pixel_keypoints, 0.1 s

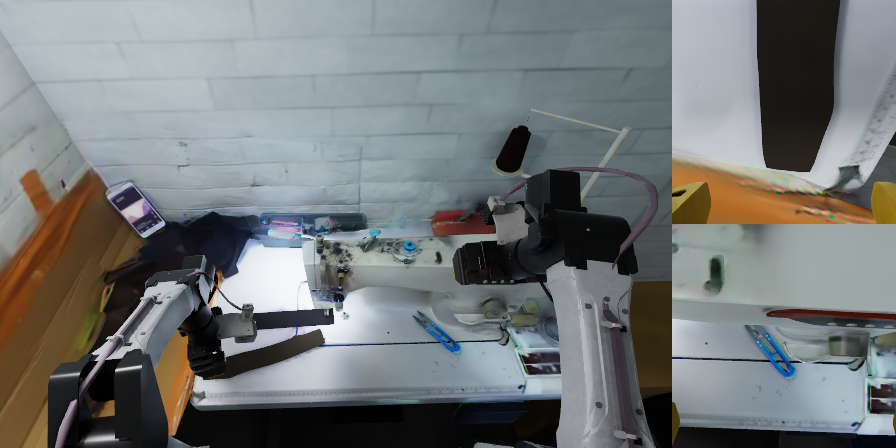R 275 77 624, -2 25 97, 100 -6 3, 94. L -260 274 763, 1 70 71, 30 68 -67, 69. Camera 821, -1 -68 -73

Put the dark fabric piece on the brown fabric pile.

R692549500 L369650512386723507383662512
